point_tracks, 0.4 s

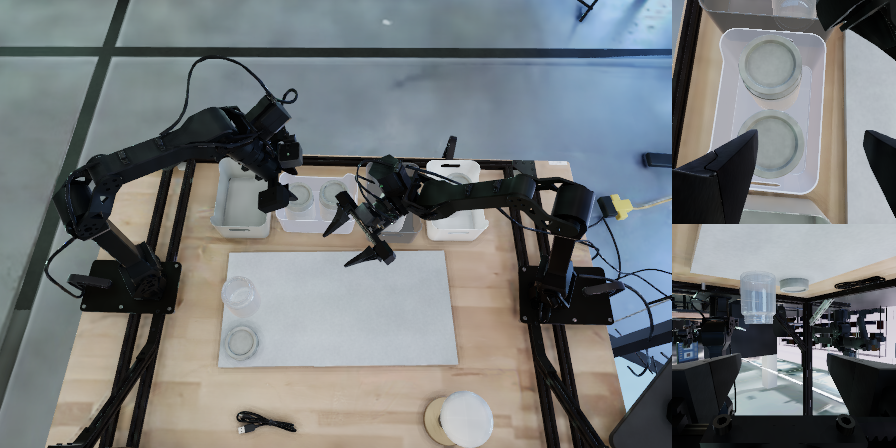R 4 52 933, -79 61 5, 55 75 -37, 79. L -91 -85 941, 50 35 79, 4 90 -43, 60. Camera 1019, 0 -43 -90
0: (382.9, 214.1, 0.927)
1: (325.3, 230.8, 0.951)
2: (351.0, 266.7, 0.915)
10: (257.6, 158.2, 0.846)
11: (293.4, 200.9, 0.924)
12: (293.4, 168.7, 0.959)

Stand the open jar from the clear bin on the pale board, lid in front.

0: (382.9, 214.1, 0.927)
1: (325.2, 230.7, 0.952)
2: (351.1, 266.8, 0.915)
10: (255.4, 161.8, 0.878)
11: (291.2, 205.8, 0.952)
12: (289.5, 166.9, 0.995)
